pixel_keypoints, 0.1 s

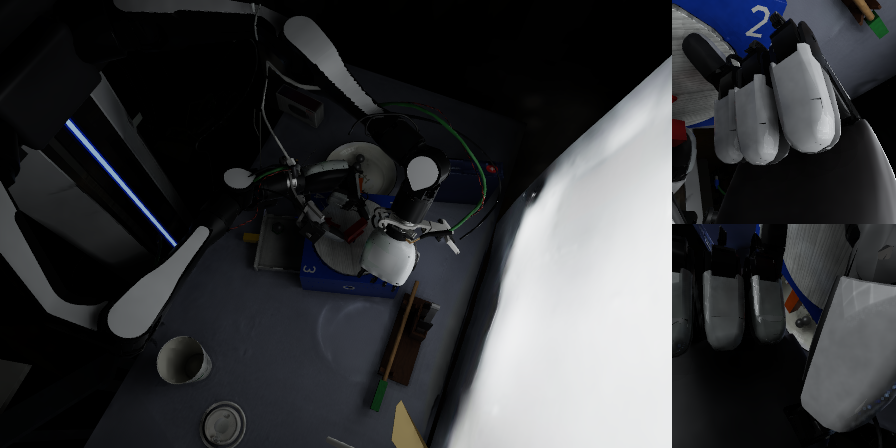R 30 1 884, 36 70 61, -74 61 -27, 50, tips 43 110 73, 47 34 79, 26 77 10, 41 75 -2, 54 74 -18. L 103 45 890, -31 -17 94, -38 92 4, 22, tips 40 -95 74, 40 -46 77, 23 -72 14, 36 -75 1, 53 -72 -12. Camera 948, 0 -41 -91

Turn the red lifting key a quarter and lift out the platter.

R498423505520494493512501510t500500500i500500500 L580556500548546500554521500t500500500i500500500
